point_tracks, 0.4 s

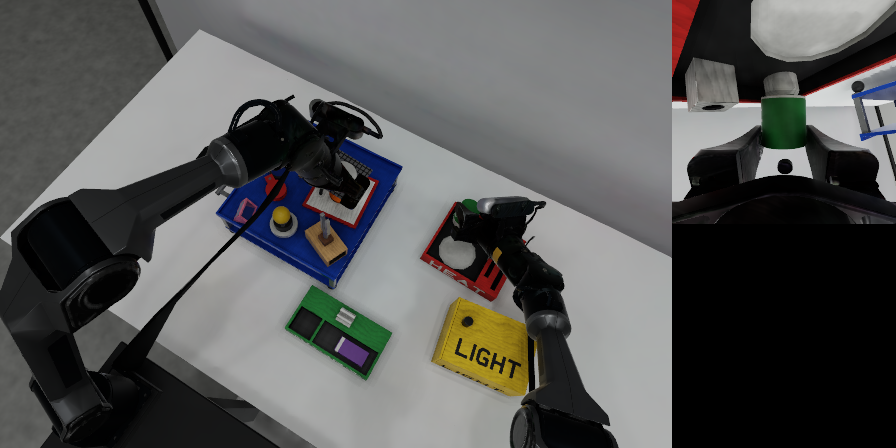R 265 -31 845, -23 -59 77, -97 8 -23, 39. L -9 -77 726, 20 12 97, -81 -53 23, 97. Camera 835, 0 -39 -92
0: (503.6, 246.9, 0.752)
1: (484.5, 207.1, 0.852)
2: (457.4, 209.1, 0.838)
10: (313.0, 159.4, 0.610)
11: (303.2, 161.1, 0.740)
12: (359.4, 196.5, 0.713)

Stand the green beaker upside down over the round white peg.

0: (500.7, 250.6, 0.753)
1: (474.7, 208.5, 0.844)
2: (465.3, 209.5, 0.840)
10: (313.0, 159.3, 0.609)
11: (303.1, 161.0, 0.740)
12: (359.5, 196.5, 0.712)
